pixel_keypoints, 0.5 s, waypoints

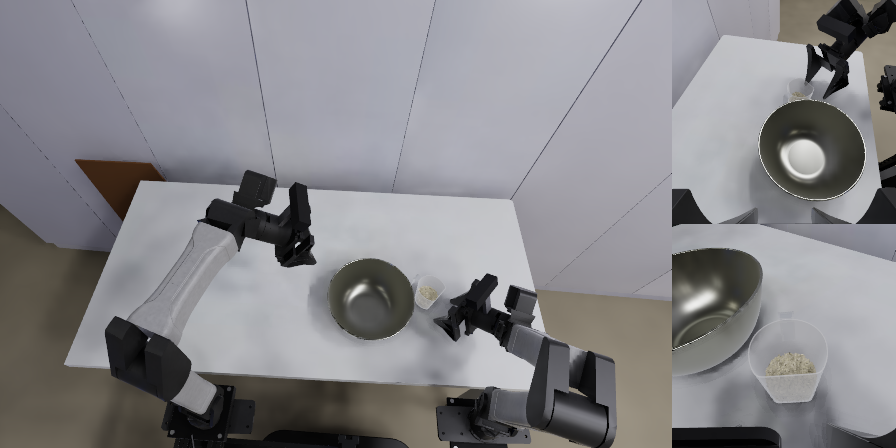R 283 227 1001, -67 -23 70, 69 -54 48, 74. L -57 63 854, 79 25 55, 13 82 -56, 46. Camera 991, 2 -55 -84

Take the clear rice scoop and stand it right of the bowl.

R667647433608636437631592436 L425524500475560502473526498
